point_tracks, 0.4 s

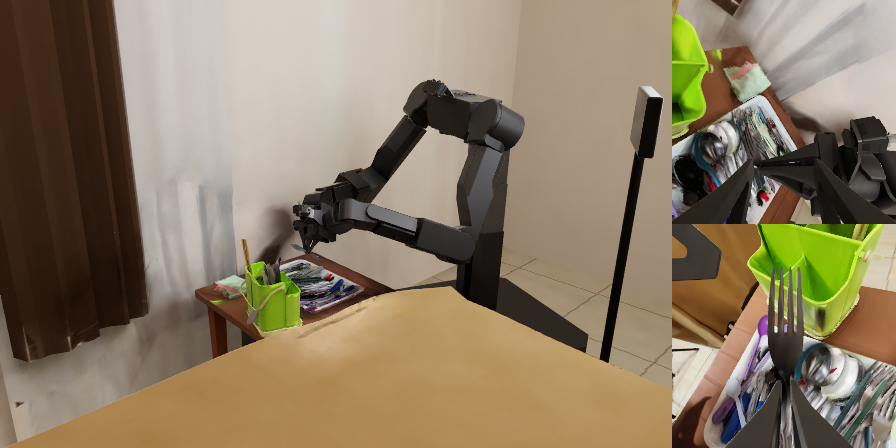R -88 78 1875, -14 86 -48, -89 10 44, 7. L -83 18 1795, -71 27 65, 5 -90 43, 47. Camera 868, 0 -94 -34
0: (313.5, 215.7, 1.933)
1: (311.1, 249.1, 1.870)
2: (303.5, 249.8, 1.881)
10: (336.5, 218.7, 1.717)
11: (308.2, 219.9, 1.810)
12: (306.6, 240.6, 1.781)

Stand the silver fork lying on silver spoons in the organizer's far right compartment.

0: (310.4, 213.7, 1.948)
1: (308.1, 243.9, 1.872)
2: (302.2, 244.9, 1.879)
10: (336.7, 219.4, 1.718)
11: (308.4, 220.3, 1.811)
12: (306.8, 241.4, 1.782)
